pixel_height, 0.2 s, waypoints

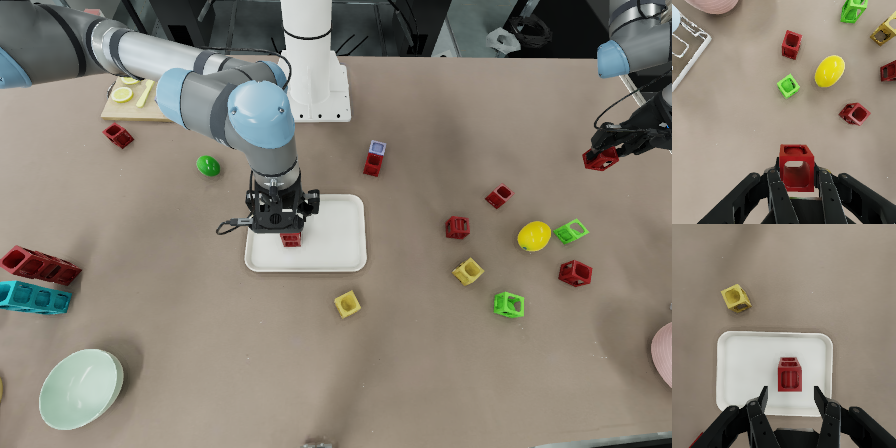R -80 571 271, -1 100 0, -100 -1 -4, 72. L 695 543 447, 1 100 0, -98 1 18, 45. Camera 700, 4 91 41, 100 -5 0

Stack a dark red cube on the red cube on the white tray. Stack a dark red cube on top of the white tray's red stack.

R288218132500500500499 L601157157500500500460
